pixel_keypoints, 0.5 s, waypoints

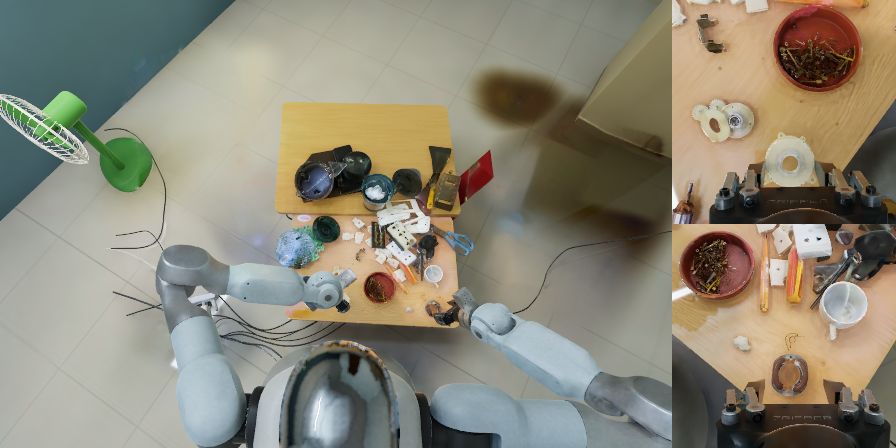R 340 273 1258, -16 10 98, 82 -54 19, 62. L 16 254 1297, 16 28 95, 59 74 -32, 51. Camera 1354, 0 -36 -93

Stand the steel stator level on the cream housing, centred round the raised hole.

R622635500596638501613619500 L495607505505624507495602503
